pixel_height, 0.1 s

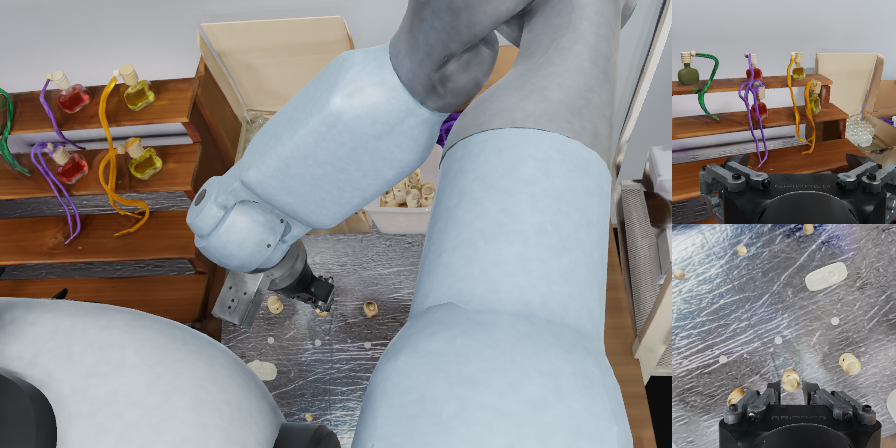R -162 814 394, 8 98 16, -89 0 45, 25. L -490 653 381, 38 26 89, 92 -3 -38, 104. Camera 840, -14 83 54, 99 17 0

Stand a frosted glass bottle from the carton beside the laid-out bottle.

R319304029499504500506
